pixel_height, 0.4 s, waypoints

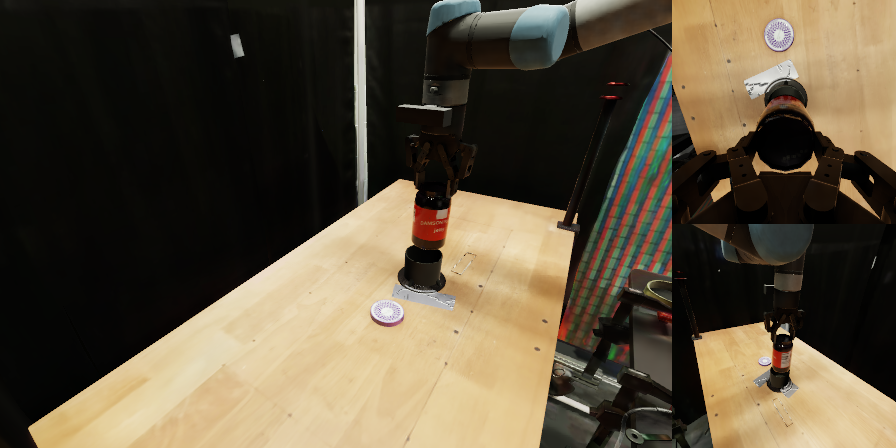R 188 242 605, 1 100 -1, -70 1 72, 57. Camera 464, -1 47 88, 100 3 0

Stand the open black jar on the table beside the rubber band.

R439173244501500501460
